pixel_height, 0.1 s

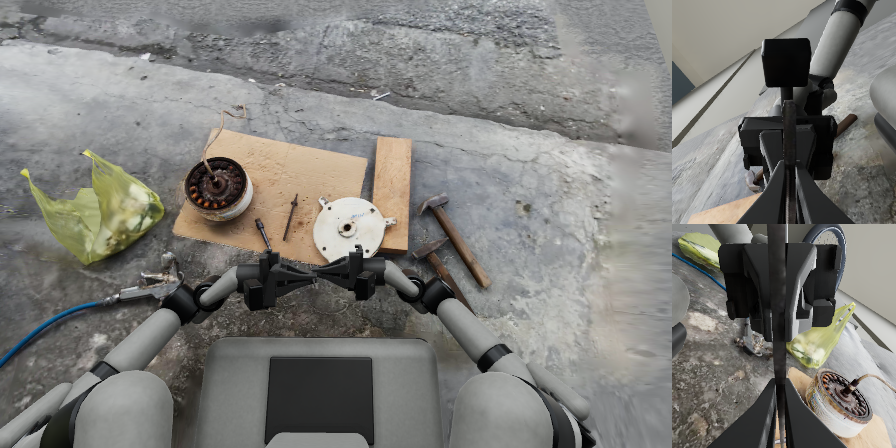R -32 714 174, -100 0 0, 0 -50 87, 5. L -42 675 151, 100 0 0, 0 50 -86, 6. Camera 951, 1 93 36, 100 -1 0

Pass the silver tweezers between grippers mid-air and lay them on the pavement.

R317272237500500500495 L311279276500500500515
